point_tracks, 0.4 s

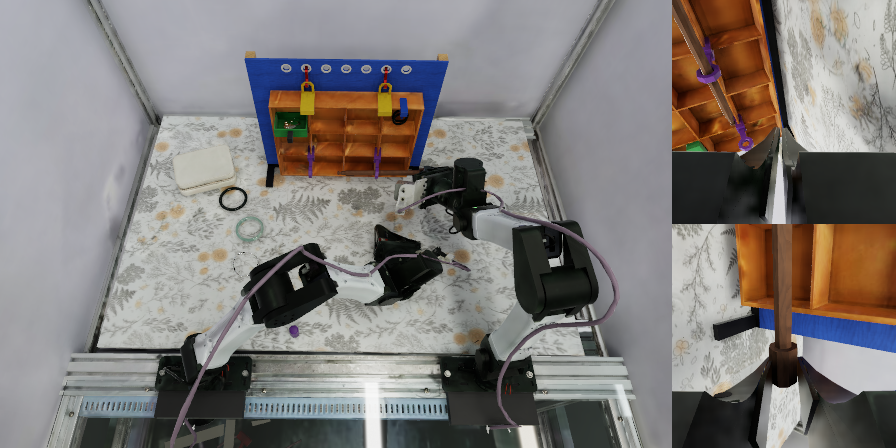R 224 -125 1064, -50 -42 76, 0 -87 -48, 20. L 112 14 1047, 6 -65 76, -11 75 65, 4. Camera 981, 0 -50 -87
0: (460.3, 191.3, 0.973)
1: (424.8, 181.4, 1.074)
2: (426.5, 166.3, 1.055)
10: (382.7, 264.9, 0.956)
11: (380.6, 233.2, 1.054)
12: (382.4, 225.9, 1.039)

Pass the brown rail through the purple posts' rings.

0: (453.7, 191.6, 0.979)
1: (419.4, 179.5, 1.077)
2: (420.6, 168.7, 1.063)
10: (382.6, 264.8, 0.956)
11: (380.6, 233.0, 1.054)
12: (382.3, 225.9, 1.039)
